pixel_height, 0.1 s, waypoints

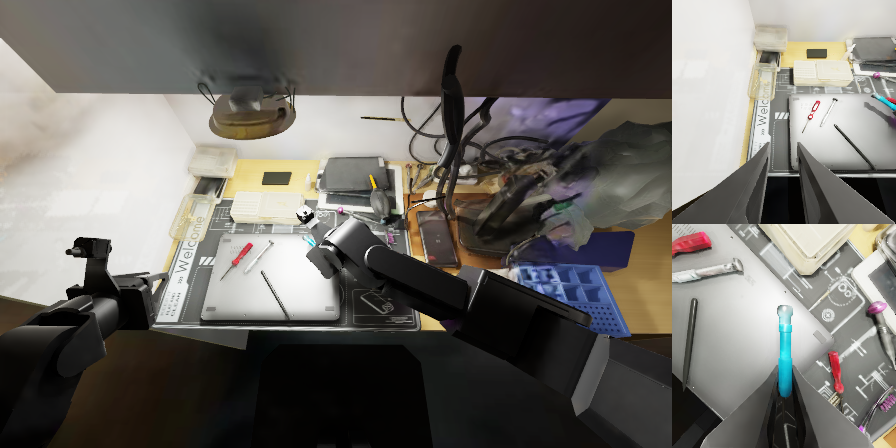R -21 533 224, -26 93 26, 70 0 71, 14. L -310 422 135, 1 70 72, 100 0 -1, 30. Base. Camera 594, 0 87 50, 100 -1 0

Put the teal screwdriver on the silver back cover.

R315263061502501498486 L154279172500501501501 B500500500
